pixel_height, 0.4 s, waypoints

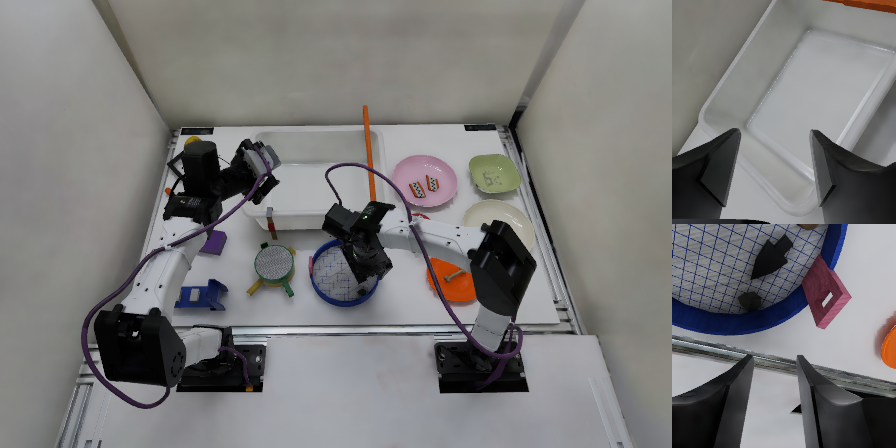R 87 867 378, 5 99 16, 89 -11 44, 35. L -154 683 561, 66 31 68, 55 41 -72, 57. Camera 959, 0 85 52, 100 0 0

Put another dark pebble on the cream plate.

R362282067495483509501 L269171276
